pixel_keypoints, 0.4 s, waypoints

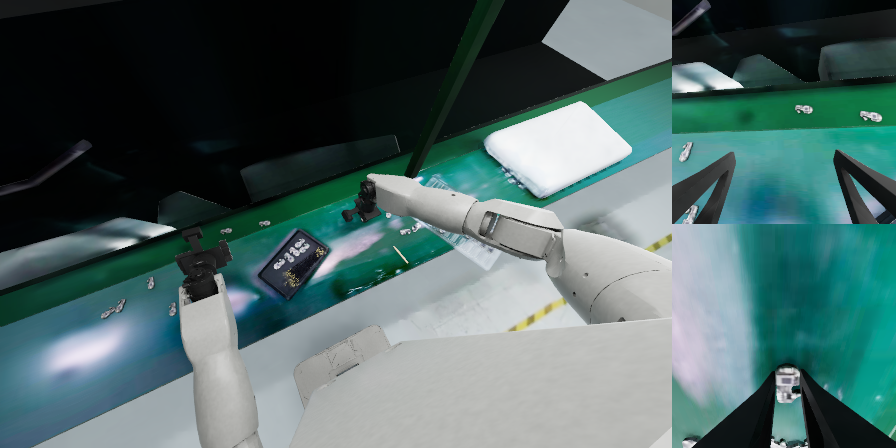R 119 -24 987, -2 48 88, -45 -79 42, 22. L -408 78 746, -42 -34 84, 90 -29 32, 89. Base. Head -25 62. Camera 875, 2 -46 -89

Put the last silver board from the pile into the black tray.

R532466498530494502526486496 L369565500389529500352546500 E500499
